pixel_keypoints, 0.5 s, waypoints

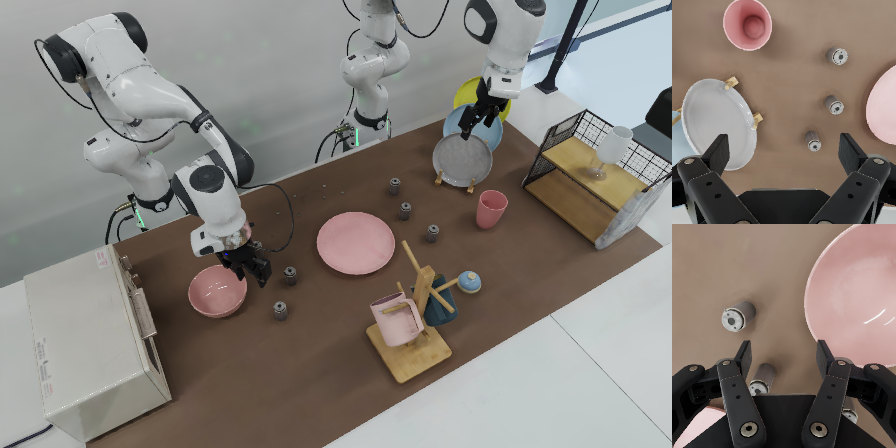R -209 140 1151, 13 68 72, -89 -24 38, 62. L 361 -238 1195, -9 60 80, -79 44 -42, 87. Camera 1100, 0 -63 -78

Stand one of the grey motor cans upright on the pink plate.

R438576495460615513426613488 L654307500623376499653351501
